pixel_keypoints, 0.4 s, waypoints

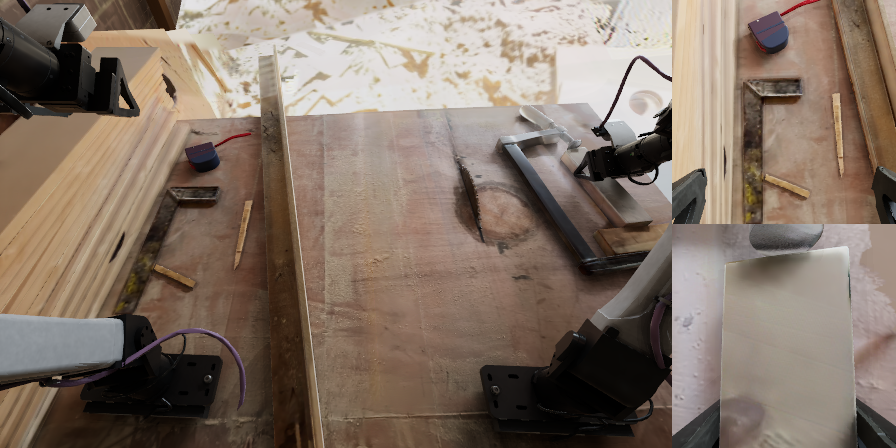R 600 -123 741, -3 13 99, 99 -11 5, 54. L -324 -157 427, 3 8 100, 100 2 -3, 89. Camera 562, -2 -59 -81

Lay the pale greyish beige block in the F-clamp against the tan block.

R804396500735425499771420501 L166247499300328499225326500
